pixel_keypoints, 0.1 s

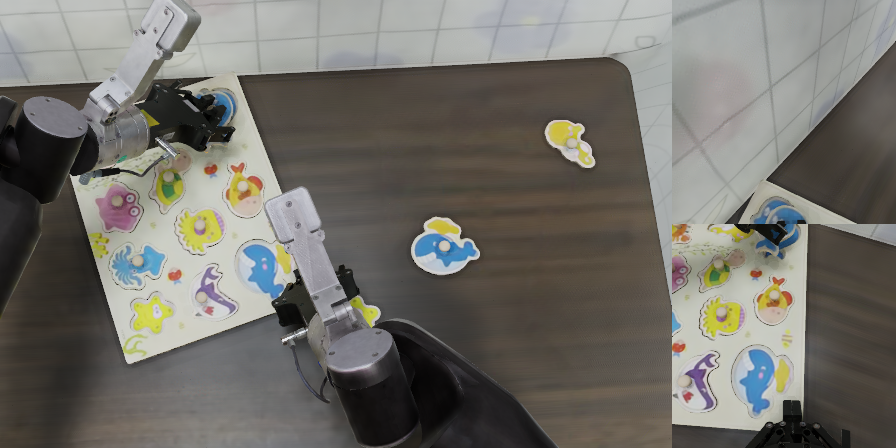R -35 58 977, -26 -31 92, 91 -38 12, 0. L -144 -131 1028, 49 -26 83, 73 64 -22, 11. Camera 978, 0 -32 -95

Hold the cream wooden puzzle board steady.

R493652509457590508474579508 L299350510376333510364317507
